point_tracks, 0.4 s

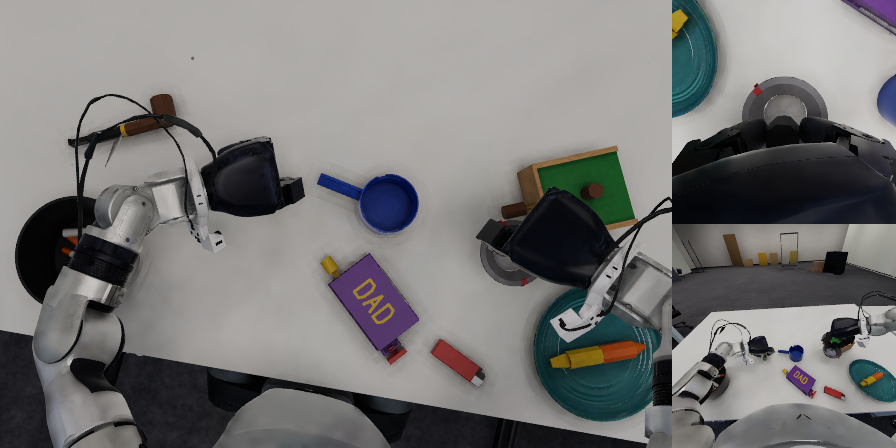R 212 33 625, 1 19 98, -91 -40 9, 23, tips -19 64 119, -20 103 119, -53 46 56. L -99 -54 732, 2 -14 99, 100 7 -1, 30, tips 8 65 124, 13 110 122, 51 52 62. Camera 751, 0 -10 -99
0: (564.0, 236.0, 0.507)
1: (539.9, 261.0, 0.623)
2: (504.4, 245.7, 0.627)
3: (-0.019, 0.064, 0.119)
4: (-0.020, 0.103, 0.119)
5: (-0.053, 0.046, 0.056)
10: (245.6, 191.5, 0.613)
11: (280.7, 185.0, 0.731)
12: (243.6, 182.5, 0.732)
13: (0.008, 0.065, 0.124)
14: (0.013, 0.110, 0.122)
15: (0.051, 0.052, 0.062)

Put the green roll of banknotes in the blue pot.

0: (563.8, 236.1, 0.507)
1: (530.2, 257.0, 0.624)
2: (513.7, 249.8, 0.626)
3: (-0.019, 0.065, 0.119)
10: (248.4, 193.5, 0.628)
11: (283.3, 186.6, 0.747)
12: (242.1, 183.7, 0.746)
14: (0.013, 0.109, 0.122)
